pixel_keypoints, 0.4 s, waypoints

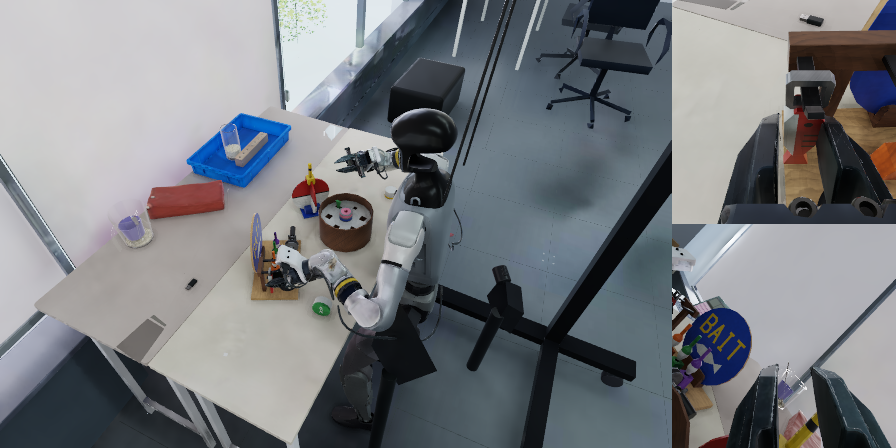R 8 -172 1266, -72 23 -65, -29 -96 -1, 17. L -174 144 1108, -90 30 32, 2 -71 70, 18. Camera 966, 1 -71 -70

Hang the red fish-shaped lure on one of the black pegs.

R530406500504425500501403500 L472565502433579497432588509
